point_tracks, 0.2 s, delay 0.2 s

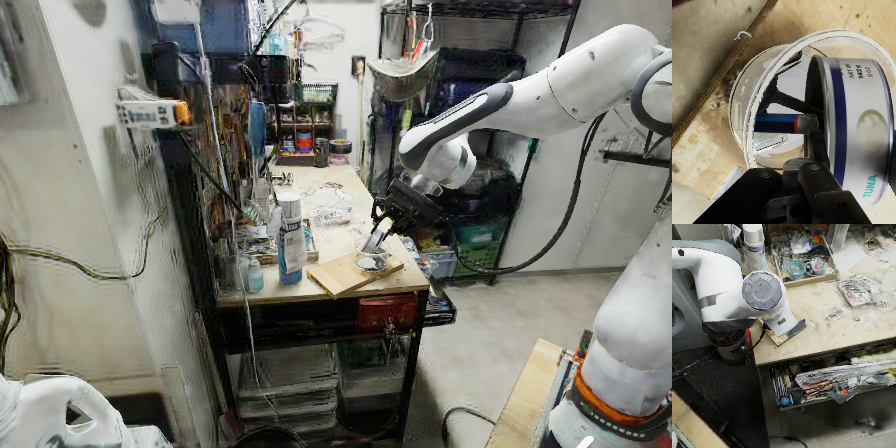R 123 28 932, -49 77 41, -85 -53 0, 34. Camera 560, 1 -90 -44
0: (402.8, 200.0, 0.883)
1: (386.9, 238.7, 0.932)
2: (371.0, 228.6, 0.932)

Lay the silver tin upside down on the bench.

0: (417.6, 197.4, 0.885)
1: (385.4, 226.8, 0.922)
2: (380.9, 221.6, 0.919)
